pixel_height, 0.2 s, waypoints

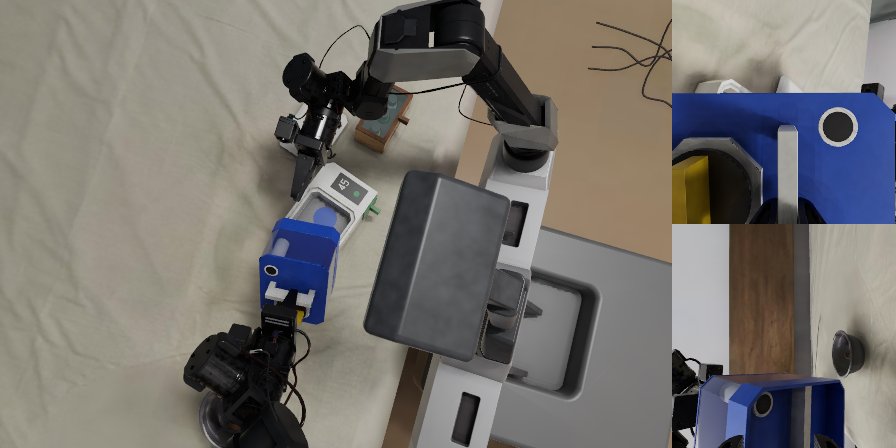R -65 803 197, -32 9 -94, 3 100 8, 34. L -66 760 21, 19 63 75, 8 -78 62, 8. Camera 1062, 0 98 18, 100 0 0

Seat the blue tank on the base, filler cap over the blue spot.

R295195265490495504501 L266285287555503489492
